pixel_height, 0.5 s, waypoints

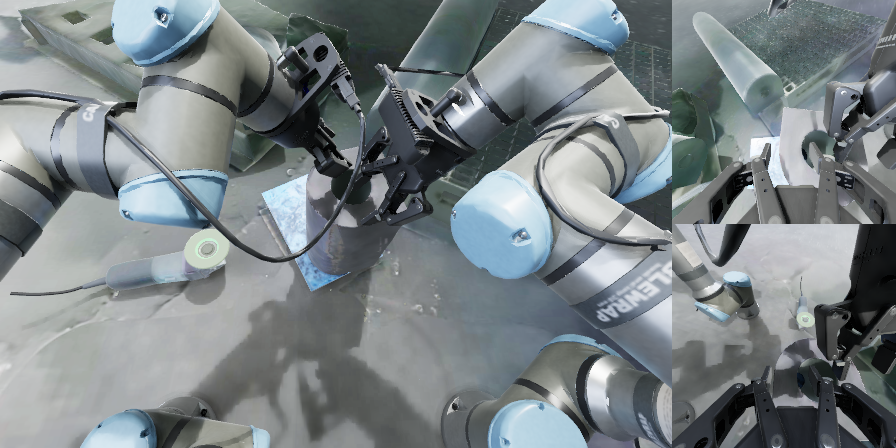R 47 393 258, -60 80 -11, -31 -10 95, 60. L 8 379 352, 47 82 33, 43 12 -90, 61. Camera 745, 2 87 49, 100 -2 0

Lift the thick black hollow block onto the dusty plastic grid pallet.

R360212327500498500500 L342160340500502500499
